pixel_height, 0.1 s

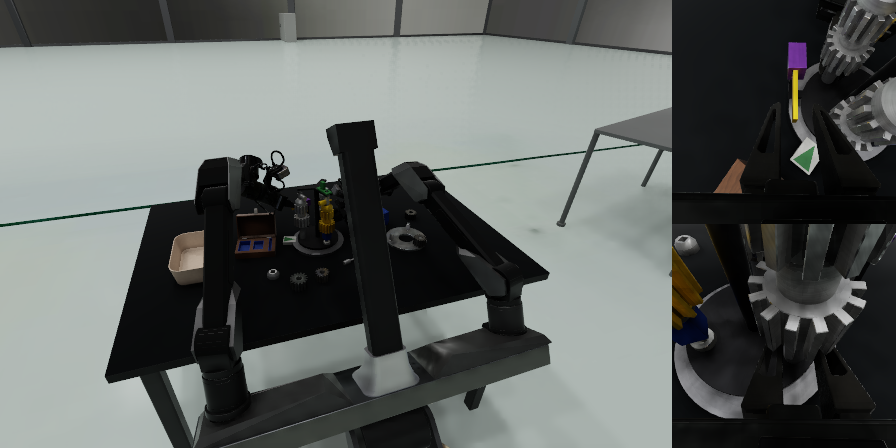R -43 626 1021, -91 34 -25, -27 -2 96, 20. L -148 554 1014, 64 58 50, 61 1 -79, 24. Camera 680, 0 53 85, 100 0 0

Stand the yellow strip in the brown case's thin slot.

R324221054500500500480 L293204122501499500501
